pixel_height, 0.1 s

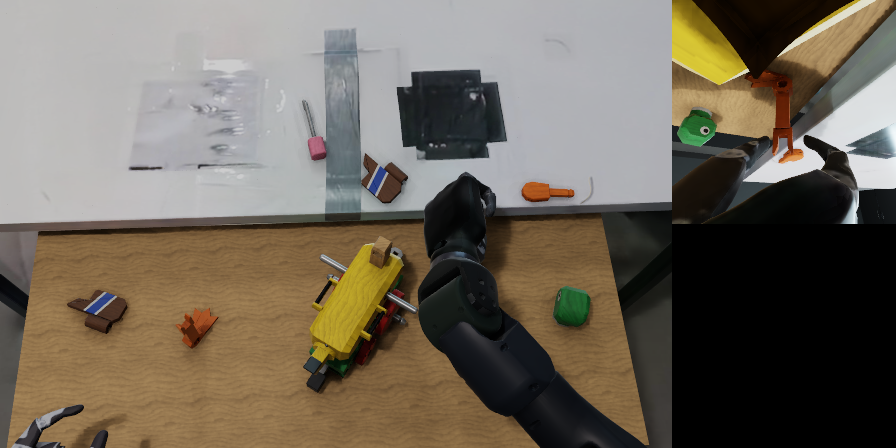R 182 881 402, 58 77 27, -42 0 91, 34, tips 0 101 170, 1 153 187, -13 98 116, -31 103 119, -51 105 116. L -273 829 137, 64 -28 71, -74 1 67, 33, tips 36 90 175, 37 141 185, 37 94 119, 53 96 115, 70 102 112. Camera 905, 0 91 42, 100 0 0

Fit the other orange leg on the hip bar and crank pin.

R476228019500500500506t500500500i500499500 L090425076500500500505t500500500i500499500l500500500
